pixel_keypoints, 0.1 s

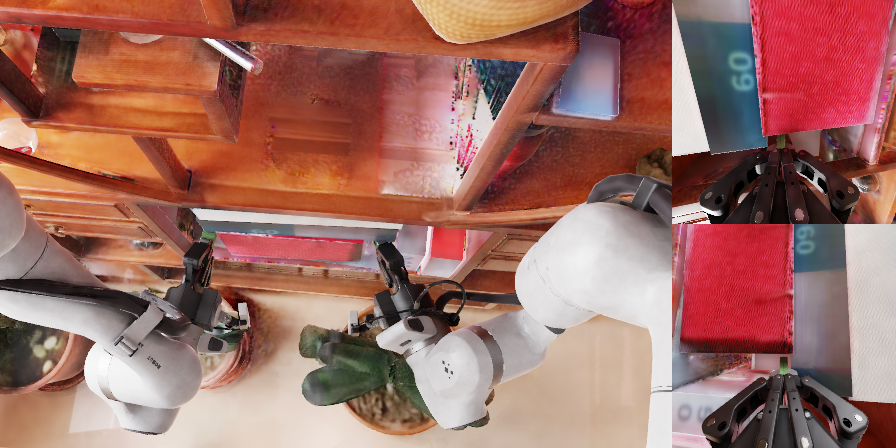R 71 19 1150, -38 -85 36, -3 -38 -92, 0. L -222 17 1160, 23 -89 40, -2 40 92, 0. Camera 1291, 0 -27 -96

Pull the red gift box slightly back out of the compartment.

R571615498542527499542520495 L348610495372518495370511491
